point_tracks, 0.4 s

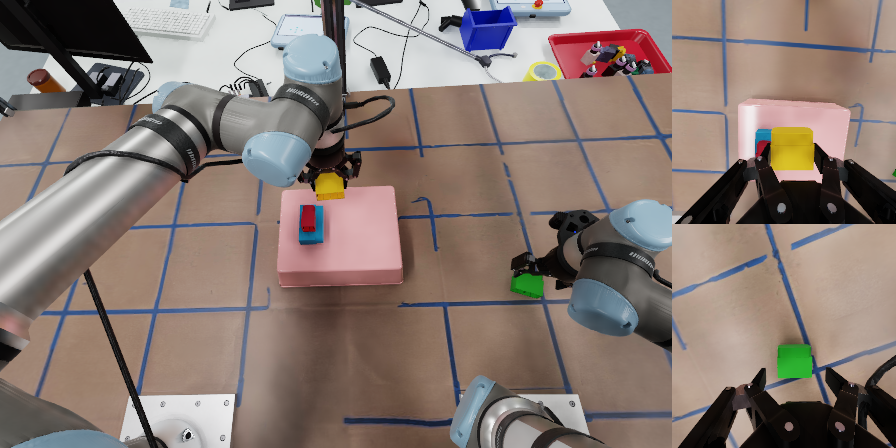R 465 130 733, 6 41 91, 94 27 -18, 87. L -14 -86 694, 6 41 91, 100 -9 -2, 62. Camera 802, -5 -41 -91
0: (566.2, 264.3, 0.624)
1: (511.0, 272.7, 0.743)
2: (559.5, 286.7, 0.723)
10: (324.7, 151.4, 0.585)
11: (348.2, 183.5, 0.693)
12: (311.1, 186.9, 0.695)

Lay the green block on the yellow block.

0: (566.2, 264.4, 0.624)
1: (510.8, 272.7, 0.743)
2: (559.7, 286.7, 0.723)
10: (369.3, 167.8, 0.543)
11: (377.1, 200.9, 0.651)
12: (356.7, 201.7, 0.653)
